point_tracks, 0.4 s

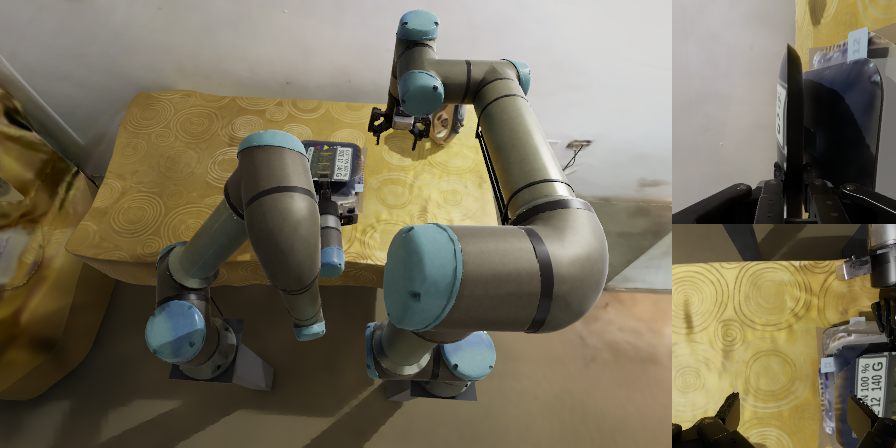R 155 -206 904, 0 51 86, -99 -13 8, 87. L -36 -132 1050, -6 -76 65, -1 65 76, 15. Camera 974, 0 -49 -87
0: (403.0, 108.1, 0.800)
1: (416.1, 146.9, 0.900)
2: (374.9, 142.5, 0.908)
10: (325.5, 209.4, 0.972)
11: (324.1, 184.7, 1.063)
12: (323.9, 176.0, 1.036)

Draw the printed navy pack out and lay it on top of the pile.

0: (403.0, 108.1, 0.800)
1: (416.2, 146.9, 0.900)
2: (374.8, 142.4, 0.908)
10: (325.3, 212.8, 0.980)
11: (323.9, 189.9, 1.077)
12: (323.7, 176.9, 1.036)
